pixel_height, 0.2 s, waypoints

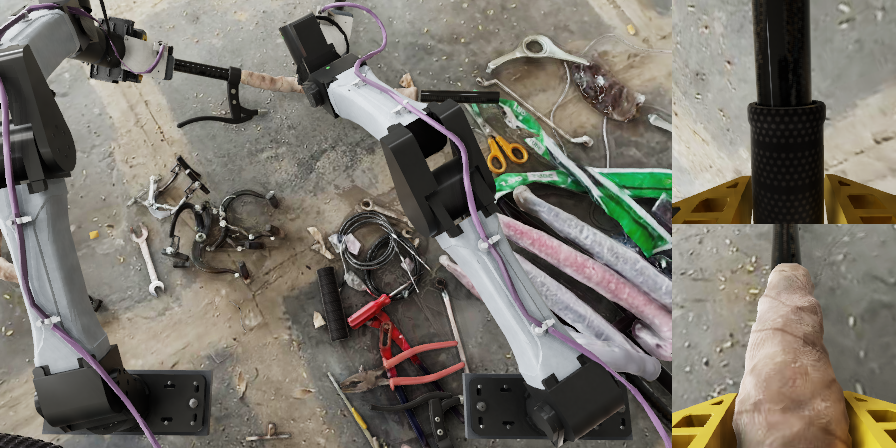R -10 854 525, 3 76 65, 99 7 -14, 46. L -345 825 519, 18 90 39, -19 42 -89, 32. Camera 921, 0 97 25, 100 0 0

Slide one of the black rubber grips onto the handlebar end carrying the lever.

R329066064498500500454 L155060091499499499497
